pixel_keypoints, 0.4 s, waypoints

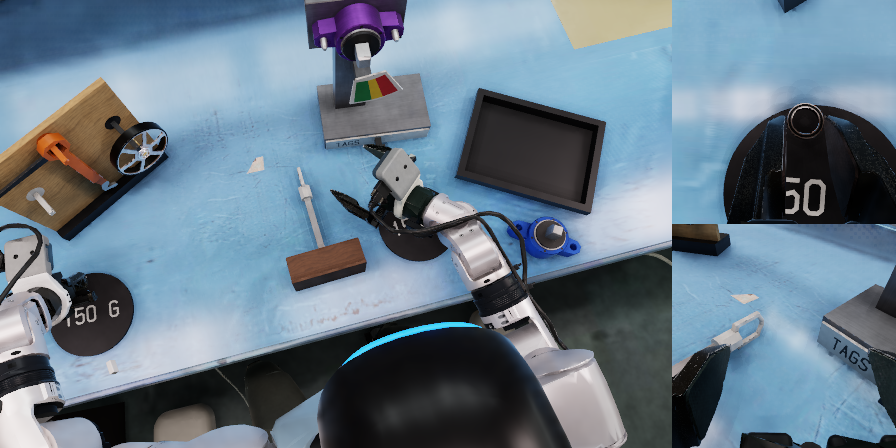R 27 -80 712, -79 -45 42, 56 -80 20, 82. L -390 85 696, -15 -17 97, 96 -26 10, 20. Camera 720, 0 -28 -96

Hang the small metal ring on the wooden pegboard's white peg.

L212670432249601436223605429
